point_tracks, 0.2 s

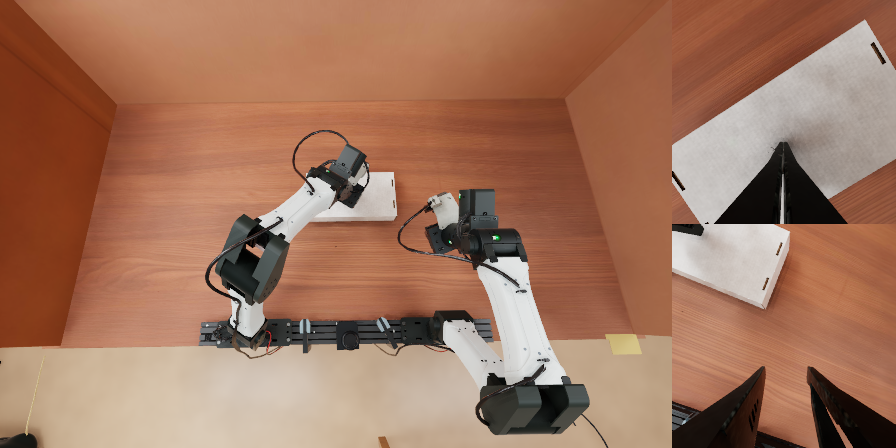R 254 19 756, -11 -7 99, 93 -37 8, 43. L 34 -95 879, 21 -5 98, 84 52 -15, 0. Camera 878, 0 -30 -95
0: (460.5, 236.9, 0.637)
1: (424.5, 236.1, 0.754)
2: (447.0, 226.9, 0.759)
10: (339.5, 189.0, 0.761)
11: (350.3, 193.5, 0.877)
12: (344.6, 190.1, 0.880)

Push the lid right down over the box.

0: (461.1, 234.3, 0.637)
1: (425.3, 234.8, 0.754)
2: (448.3, 228.0, 0.759)
10: (339.1, 189.6, 0.766)
11: (349.9, 194.7, 0.881)
12: (344.2, 191.4, 0.885)
